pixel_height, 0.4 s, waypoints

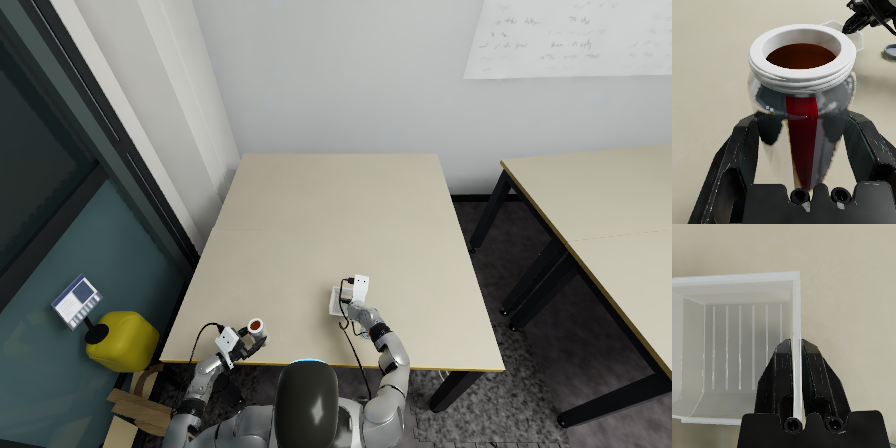R 46 1028 548, 1 77 64, 98 12 -16, 5. L -263 931 394, 67 20 72, 73 -1 -68, 52. Camera 1066, -2 74 67, 100 2 0

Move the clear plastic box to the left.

R353301053500499498495 L258333135501501500459
